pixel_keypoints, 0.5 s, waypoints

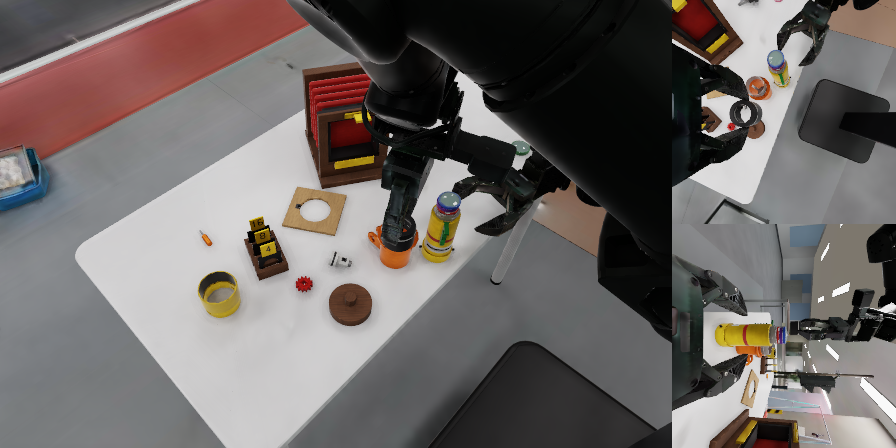R 241 -12 925, -86 40 -33, -52 -66 55, 74. L 101 7 764, 0 63 77, -40 71 -58, 53. Camera 789, 0 -63 -77

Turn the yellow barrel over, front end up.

R668456500640516499606467502 L596387509587482523582461493
